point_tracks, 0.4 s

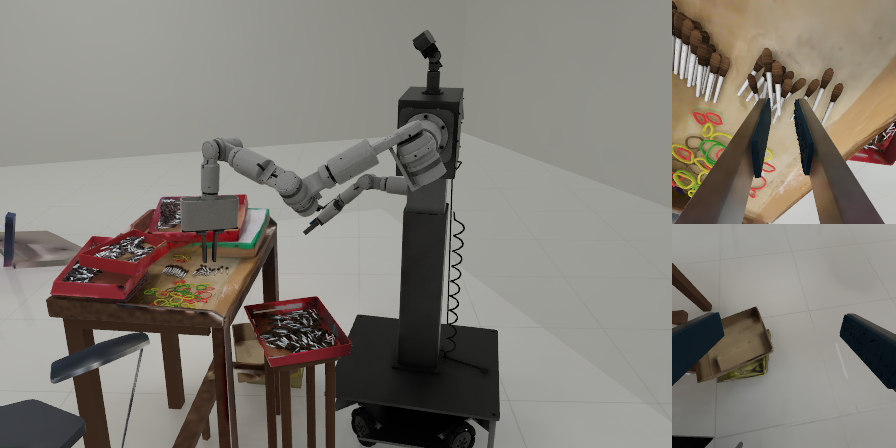R -112 14 2628, -72 58 38, 21 -34 91, 94. L -369 98 1793, -7 95 30, 91 -6 41, 18. Base. Camera 970, 0 -94 -34
0: (329.9, 210.8, 2.582)
1: (306.4, 232.1, 2.576)
2: (313.1, 222.8, 2.680)
10: (209.7, 218.2, 1.756)
11: (215.7, 256.9, 1.800)
12: (202.7, 258.0, 1.785)
base: (0.000, 0.000, 0.000)

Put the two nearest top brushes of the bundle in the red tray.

0: (329.9, 210.9, 2.582)
1: (306.4, 232.1, 2.576)
2: (313.1, 222.8, 2.680)
10: (207.9, 219.0, 1.756)
11: (213.3, 257.5, 1.802)
12: (200.2, 258.6, 1.784)
